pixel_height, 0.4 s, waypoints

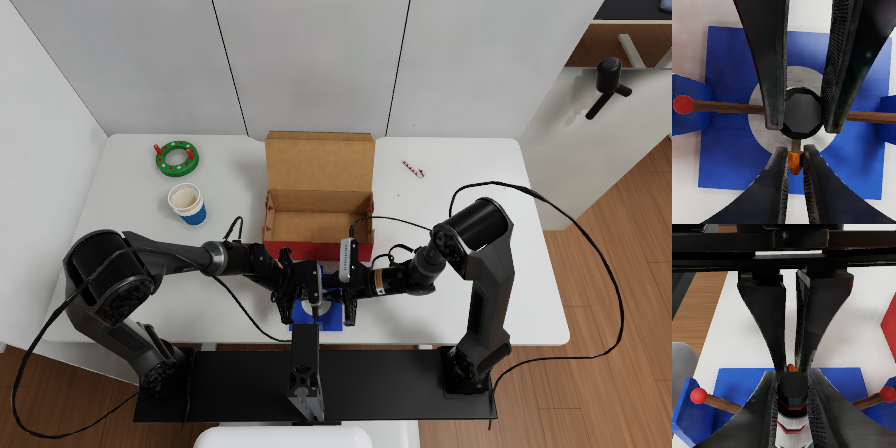R -28 855 295, -91 41 0, 0 -1 100, 15. L -65 875 294, 39 92 1, 9 -2 -100, 8. Camera 933, 1 88 48, 100 -1 0

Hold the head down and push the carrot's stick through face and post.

R320292072499500497494 L303294058500500500512
